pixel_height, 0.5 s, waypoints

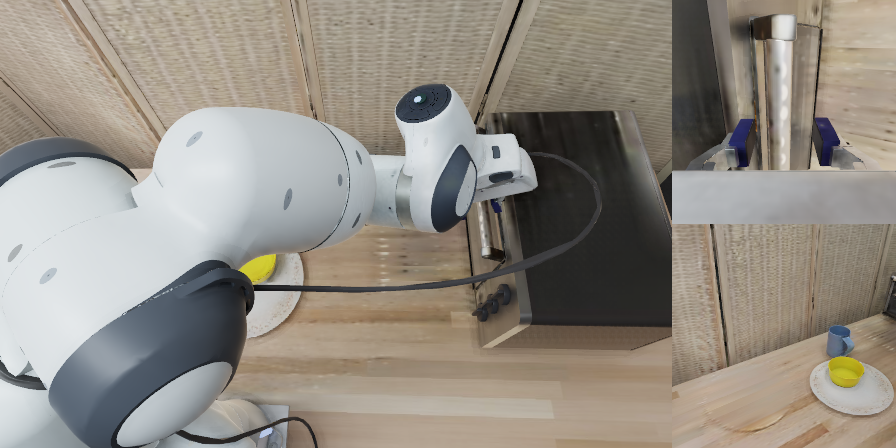R 202 693 365, 42 91 -2, -91 42 2, 48. Camera 919, -6 89 44, 100 6 0

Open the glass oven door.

R469213206500501500496
